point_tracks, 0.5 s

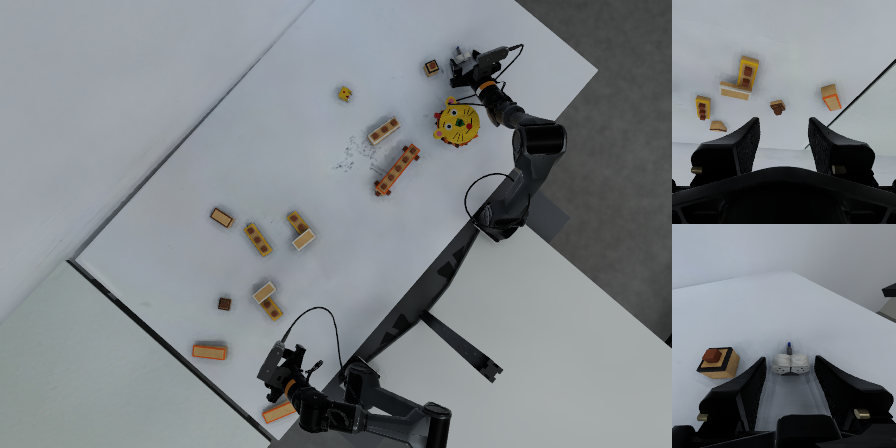R 364 -470 1336, -31 -79 53, 93 -36 2, 63. L -152 333 1161, -48 -25 84, -50 86 -3, 50. Camera 1340, 0 -4 -100
0: (484.0, 85.6, 1.272)
1: (450.2, 64.1, 1.335)
2: (477.3, 53.9, 1.337)
10: (294.3, 384.6, 1.060)
11: (267.5, 370.9, 1.160)
12: (281.8, 346.3, 1.162)

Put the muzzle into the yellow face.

0: (484.0, 85.6, 1.272)
1: (459.3, 60.7, 1.336)
2: (468.2, 57.3, 1.336)
10: (294.4, 384.7, 1.060)
11: (267.5, 371.0, 1.160)
12: (281.9, 346.3, 1.162)
